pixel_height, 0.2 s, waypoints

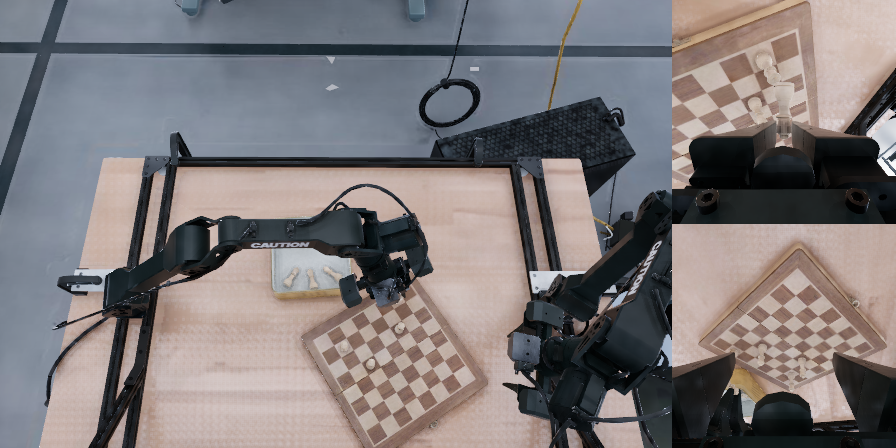R 307 867 107, -37 93 9, -22 0 -97, 79. L 124 945 246, 45 84 -30, 88 -37 30, 13. Camera 1069, 0 92 39, 100 0 0

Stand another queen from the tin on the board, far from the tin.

R512361201500500500501 L412307122485489496494
